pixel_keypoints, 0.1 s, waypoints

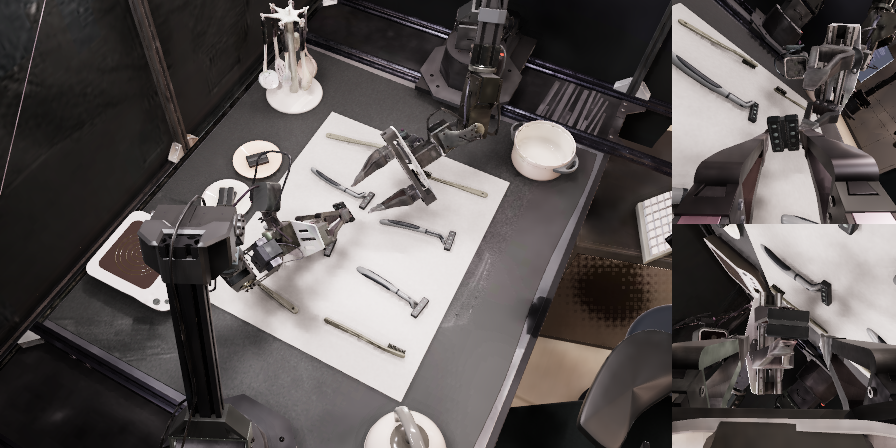R 51 -49 1117, -84 54 9, 53 78 33, 55. L 6 -16 1115, 73 -41 55, 59 -4 -81, 26. Camera 989, 0 -56 -83

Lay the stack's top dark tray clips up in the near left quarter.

R593390504525421502549473504 L454536480508495500500495481
